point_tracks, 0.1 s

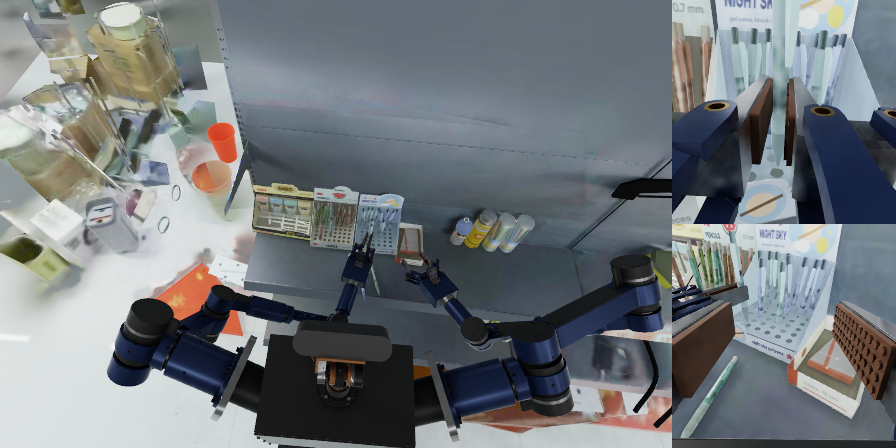R 248 112 1267, -43 -60 68, 90 -35 26, 59. L 114 49 1366, 32 -78 53, 95 29 -15, 8. Camera 1272, 2 -54 -84
0: (434.6, 284.6, 1.185)
1: (402.1, 263.2, 1.257)
2: (422.7, 254.1, 1.277)
10: (358.4, 266.9, 1.303)
11: (372.3, 239.2, 1.364)
12: (364.6, 236.8, 1.369)

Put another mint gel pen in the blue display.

0: (434.6, 284.6, 1.185)
1: (401.9, 263.2, 1.256)
2: (422.9, 254.0, 1.277)
10: (358.2, 268.6, 1.314)
11: (371.3, 240.8, 1.376)
12: (365.0, 238.9, 1.379)
